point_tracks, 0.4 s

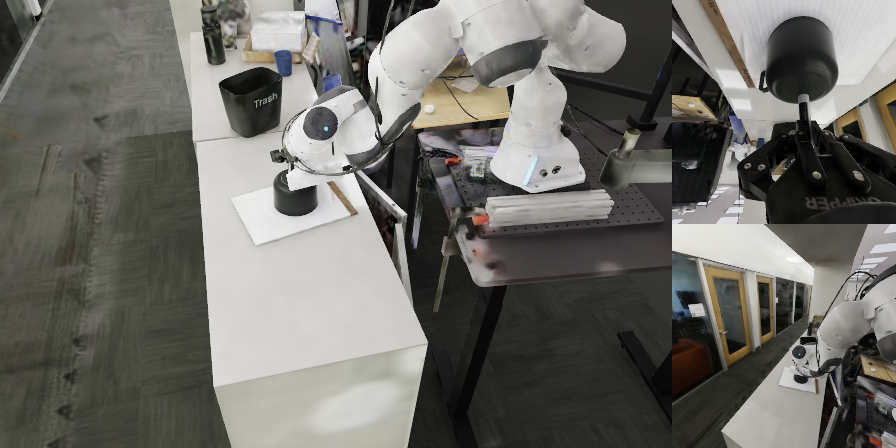R -119 -175 1385, -26 8 96, -93 24 -27, 16. Camera 957, 0 -74 -67
0: (299.8, 147.8, 1.269)
1: (297.5, 156.4, 1.390)
2: (284.4, 159.3, 1.380)

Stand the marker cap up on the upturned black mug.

0: (301.0, 147.7, 1.270)
1: (295.9, 157.0, 1.389)
2: (288.6, 158.7, 1.383)
